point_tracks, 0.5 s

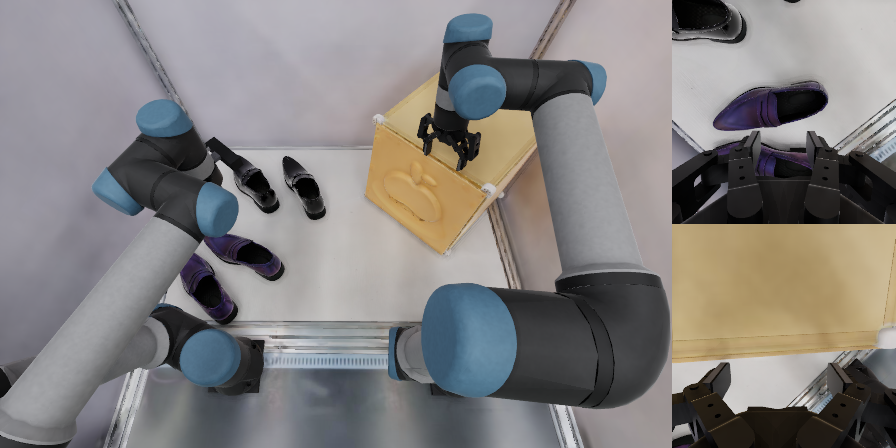R 264 -159 749, 13 61 79, 69 52 -51, 85. L -279 -40 763, 4 48 88, 74 57 -35, 42. Camera 960, -2 -50 -87
0: (451.8, 116.0, 0.655)
1: (425.5, 150.8, 0.776)
2: (462.7, 168.2, 0.722)
10: (204.2, 179.0, 0.658)
11: (232.1, 215.2, 0.752)
12: (216.9, 201.4, 0.774)

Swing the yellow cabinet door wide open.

0: (448.3, 123.3, 0.670)
1: (423.0, 156.5, 0.791)
2: (459.6, 173.6, 0.738)
10: (204.2, 179.1, 0.658)
11: (230.6, 213.9, 0.754)
12: (218.3, 202.7, 0.772)
